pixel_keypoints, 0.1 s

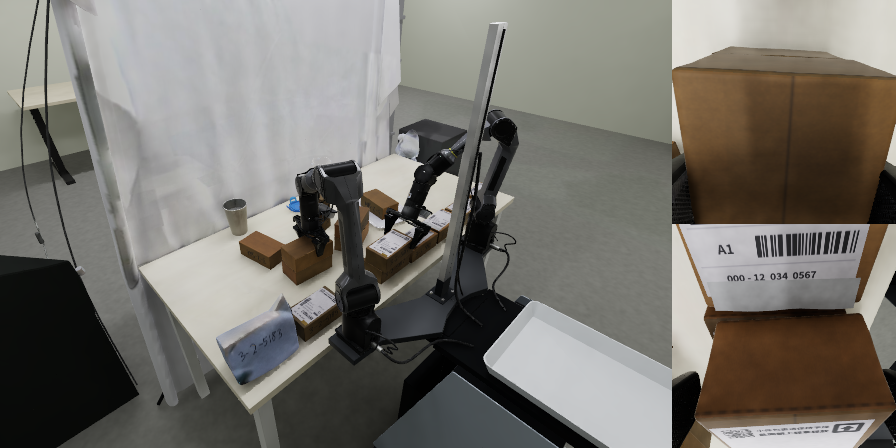R 212 48 1204, -35 92 19, 68 39 -62, 99. L -79 71 1179, 0 84 55, 65 41 -64, 78. Camera 815, 0 -83 -56

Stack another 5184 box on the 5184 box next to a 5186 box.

R581454492552493495583517491 L473479492484536496467518491
